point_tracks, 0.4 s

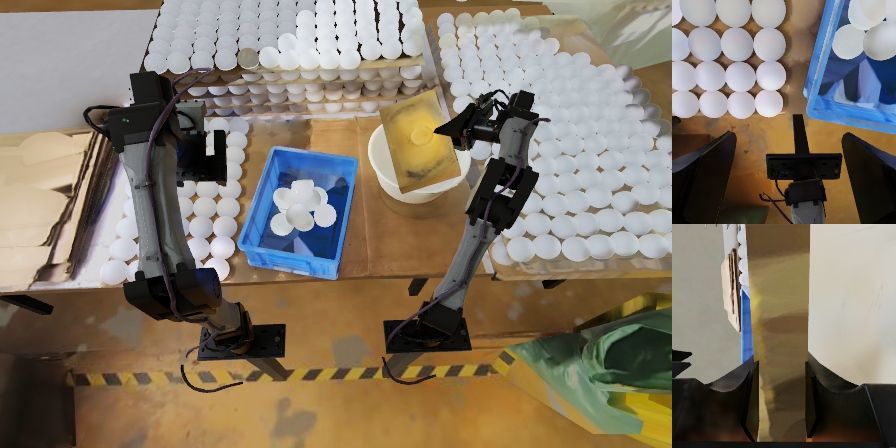R 288 -251 973, -79 -30 54, 39 43 81, 29. L -283 -93 738, -2 4 100, 100 -1 2, 87. Camera 911, 1 -49 -87
0: (483.1, 141.4, 0.908)
1: (438.0, 128.1, 0.953)
2: (440.7, 139.5, 0.993)
10: (176.8, 168.9, 0.618)
11: (227.2, 179.8, 0.738)
12: (176.2, 180.5, 0.737)

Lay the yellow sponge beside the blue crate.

0: (493.5, 140.7, 0.822)
1: (443.1, 130.0, 0.873)
2: (446.1, 138.6, 0.904)
